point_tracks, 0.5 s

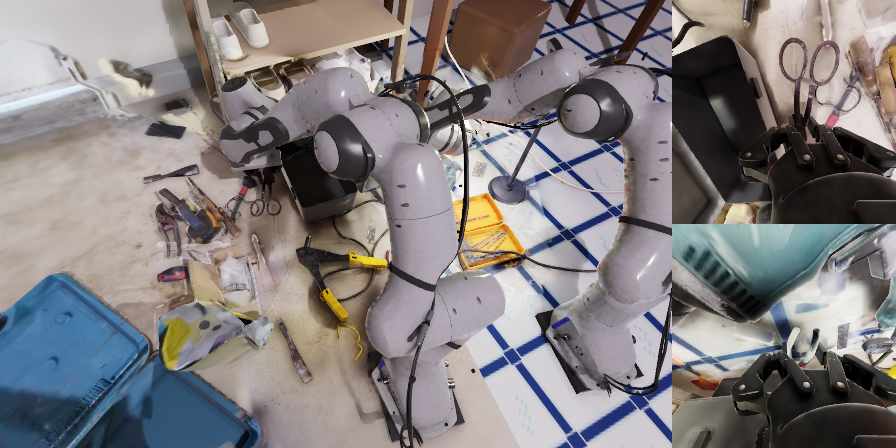R 182 -144 1361, -41 59 69, 17 80 -58, 54. L -210 -137 1285, 10 57 81, -99 14 2, 32. Camera 1056, 0 -58 -81
0: (412.6, 152.8, 1.278)
1: (389.7, 170.8, 1.383)
2: (395.4, 187.7, 1.340)
10: (257.1, 150.6, 1.188)
11: (258.5, 180.0, 1.286)
12: (275.4, 177.6, 1.285)

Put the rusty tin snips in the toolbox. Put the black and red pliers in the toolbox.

0: (421.8, 150.8, 1.248)
1: (399.1, 173.9, 1.340)
2: (402.0, 182.0, 1.321)
10: (259.7, 130.8, 1.133)
11: (265.3, 163.0, 1.230)
12: (272.2, 162.0, 1.230)
